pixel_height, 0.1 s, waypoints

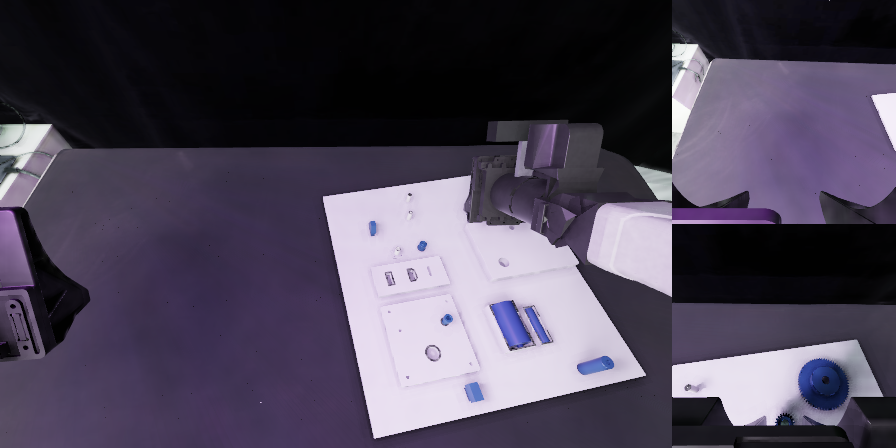R 252 456 333, -2 65 76, 100 -1 4, 37. L -258 277 97, -8 68 73, 100 2 9, 73. Camera 491, 1 84 55, 100 -1 0

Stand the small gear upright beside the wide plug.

R478202042502499502499 L032304213500500500500
